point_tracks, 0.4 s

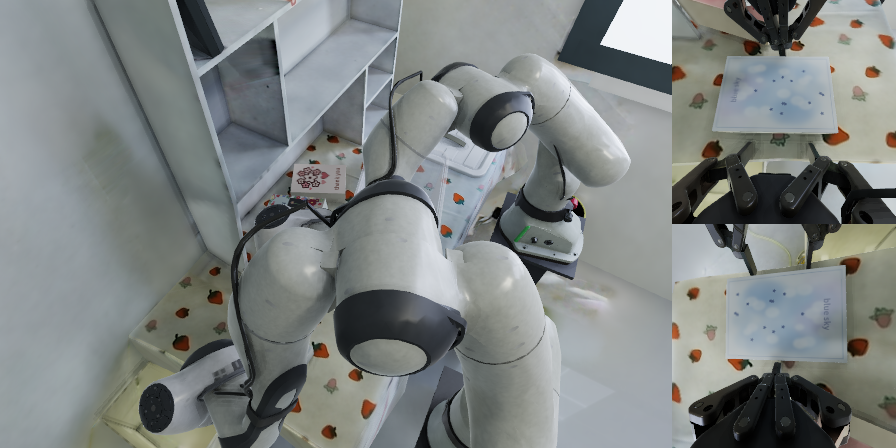R -106 255 1019, 3 77 64, -86 -31 41, 0. L -191 375 942, 23 30 93, 86 38 -33, 88. Camera 989, 0 -60 -80
0: (287.5, 295.8, 0.942)
1: (296.1, 329.5, 1.015)
2: (289.4, 326.0, 1.023)
10: (226.6, 393.5, 0.831)
11: (270.8, 401.6, 0.924)
12: (233.1, 377.3, 0.960)

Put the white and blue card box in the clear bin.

0: (287.5, 295.7, 0.942)
1: (296.0, 329.4, 1.015)
2: (289.4, 326.1, 1.023)
10: (227.5, 392.9, 0.829)
11: (271.7, 400.8, 0.922)
12: (233.8, 376.6, 0.958)
